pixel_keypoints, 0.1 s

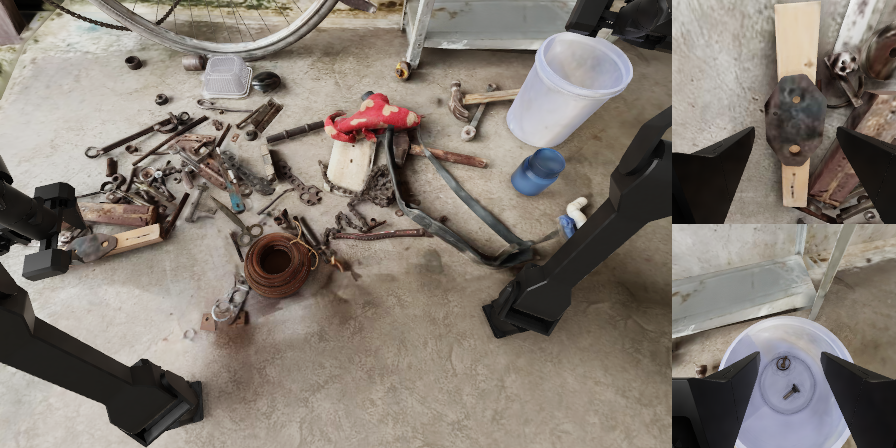R 527 -370 609, 26 -31 91, 93 32 -16, 56. L -521 40 642, 1 44 90, -28 -86 43, 76. Camera 653, 0 -42 -91

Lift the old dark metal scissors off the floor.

R811187500752209499790221501 L187474451245488461239553458
